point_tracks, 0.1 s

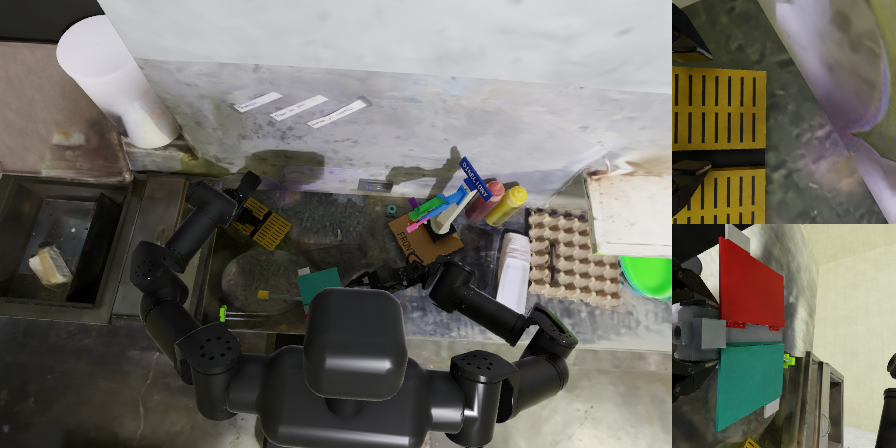R 39 214 1132, -87 39 29, -26 -88 39, 48. L -297 -26 1354, 14 14 98, 82 54 -19, 91. Camera 1284, 1 -34 -94
0: (387.8, 284.0, 1.097)
1: (353.0, 309.9, 1.119)
2: (346.4, 287.3, 1.145)
10: (236.0, 210.5, 1.236)
11: (262.1, 225.2, 1.343)
12: (236.9, 207.8, 1.364)

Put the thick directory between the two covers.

0: (387.8, 284.0, 1.097)
1: (350.8, 302.4, 1.127)
2: (348.6, 294.6, 1.136)
10: (236.0, 210.2, 1.238)
11: (262.2, 224.8, 1.346)
12: (236.9, 207.4, 1.367)
